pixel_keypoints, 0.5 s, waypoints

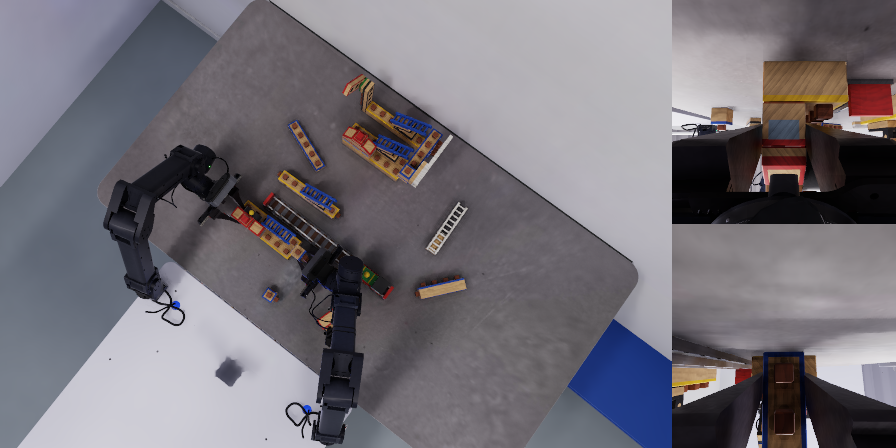R -89 93 1502, -68 -45 58, -61 78 -11, 31. L -261 -22 1489, 69 59 42, 62 -78 10, 31. Camera 1526, -1 -13 -99

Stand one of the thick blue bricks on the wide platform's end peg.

R492579495464541491460550494 L372451500408487500404496502
